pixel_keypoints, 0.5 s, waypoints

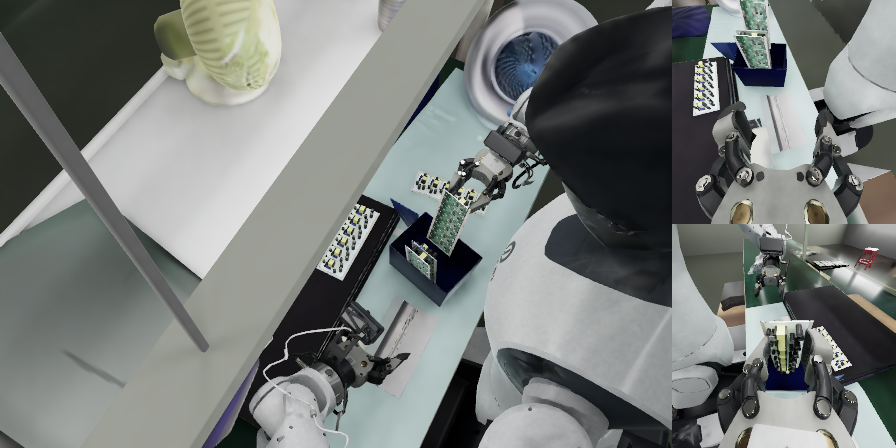R 230 -41 1070, -70 69 -18, -71 -62 33, 44. L 88 204 1033, 67 -36 65, 70 59 -39, 88. Camera 1187, 0 -48 -88

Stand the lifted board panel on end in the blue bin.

R652428516616500536607490522 L504721500571700499526638501
